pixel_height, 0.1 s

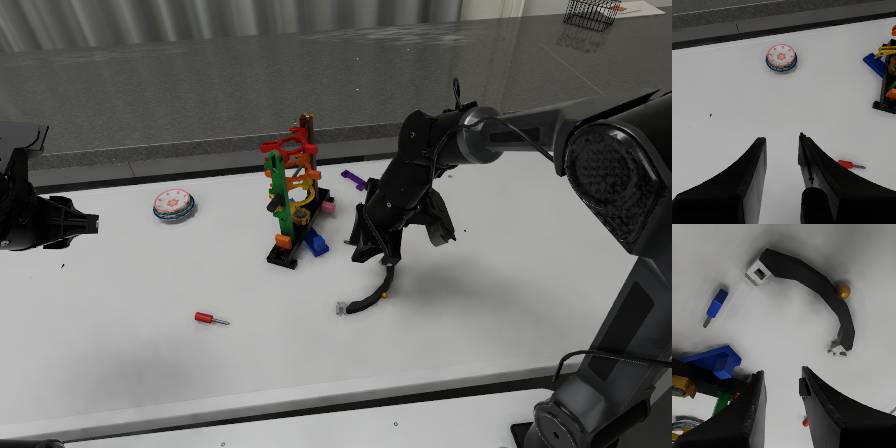R 18 507 469, -44 90 7, 12 13 -98, 22. L -331 356 383, -2 71 70, 100 6 -4, 24. Camera 582, -3 70 72, 100 4 0

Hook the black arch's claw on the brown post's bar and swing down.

R370262070500486486499 L065222226500500500501
